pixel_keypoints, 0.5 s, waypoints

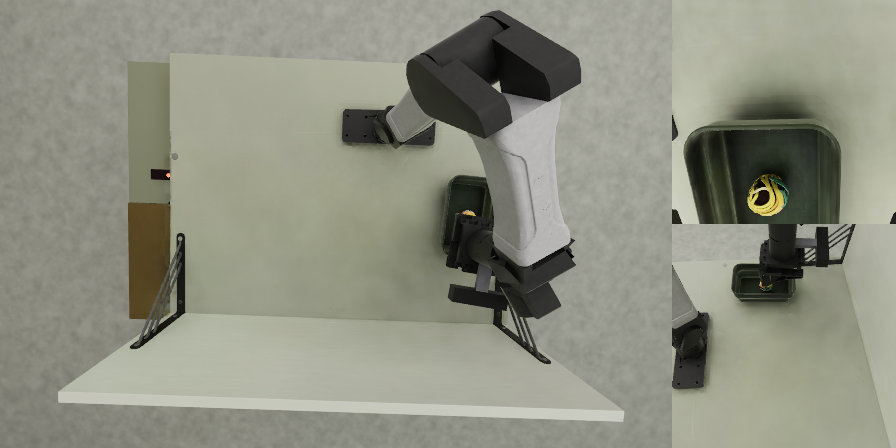R 267 -9 645, 6 -6 100, -99 -16 5, 42. Camera 717, 1 8 -100

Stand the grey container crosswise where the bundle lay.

R627489485627486481600482490
